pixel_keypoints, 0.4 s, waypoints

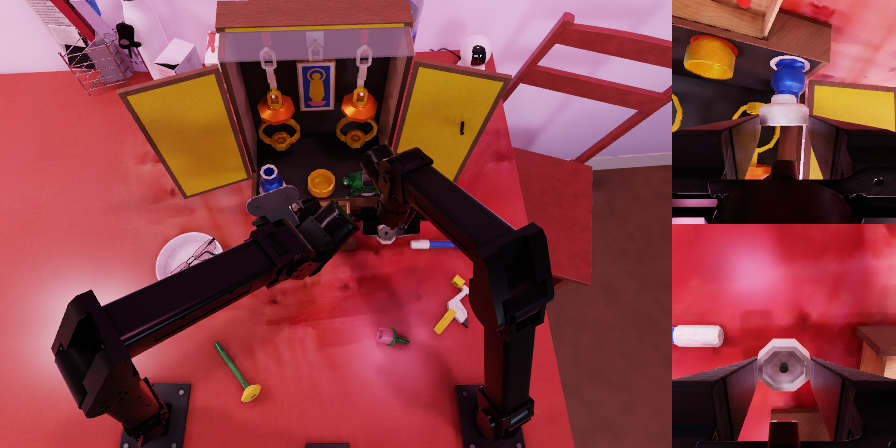R 107 21 893, -2 43 90, -100 2 -3, 40. L -93 -28 782, -27 -43 86, -92 37 -10, 40. Camera 861, 2 -43 -90

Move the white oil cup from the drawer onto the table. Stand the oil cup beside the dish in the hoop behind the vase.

R559475498555514498546514499 L460446540448402530458399525
